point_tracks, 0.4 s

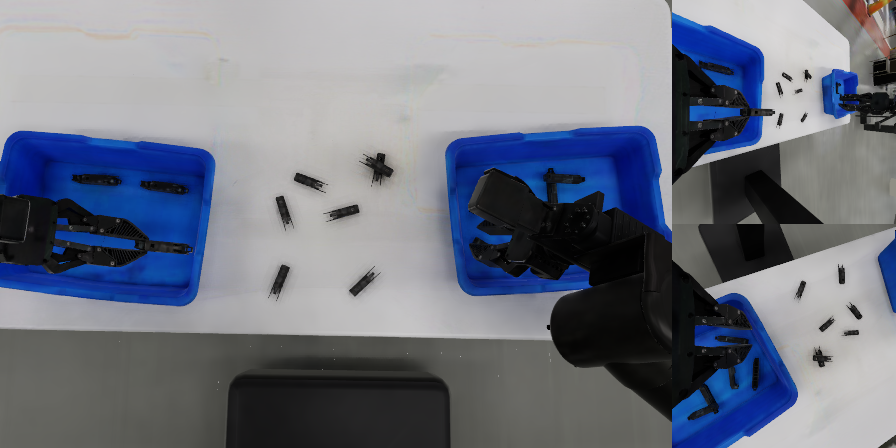R 214 22 764, -26 2 97, 42 -90 13, 25. L -272 28 716, 71 15 69, -8 99 -14, 13. Camera 851, 0 -14 -99
0: (536.2, 240.4, 0.648)
1: (478.2, 253.4, 0.761)
2: (490.1, 225.5, 0.767)
10: (38.2, 232.2, 0.633)
11: (133.7, 257.1, 0.714)
12: (136.9, 232.7, 0.719)

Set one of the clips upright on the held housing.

0: (552.1, 250.9, 0.667)
1: (493.3, 260.8, 0.780)
2: (506.3, 235.1, 0.786)
10: (34.2, 241.0, 0.670)
11: (124.0, 260.1, 0.755)
12: (126.1, 246.2, 0.758)
